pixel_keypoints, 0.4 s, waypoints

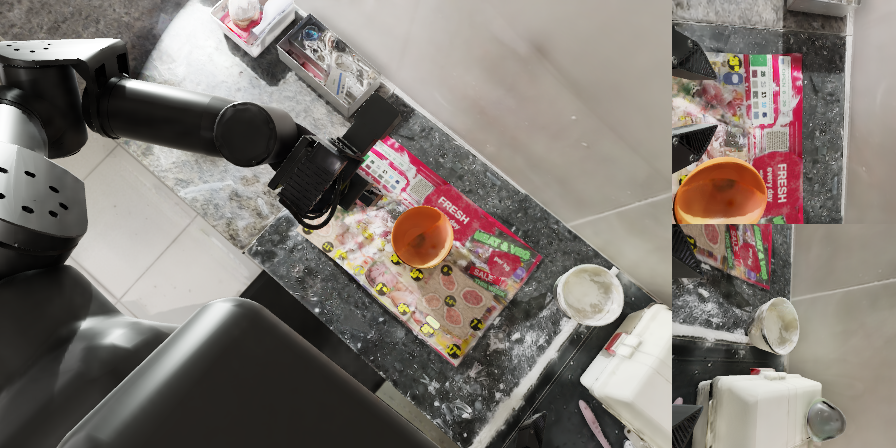R 377 323 712, 45 -59 67, 82 56 -6, 103. L 48 -70 790, 30 -4 95, 73 65 -20, 42. Camera 903, 0 -17 -99

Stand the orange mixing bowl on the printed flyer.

R725886500701766500765833500 L498427498531451498504415499
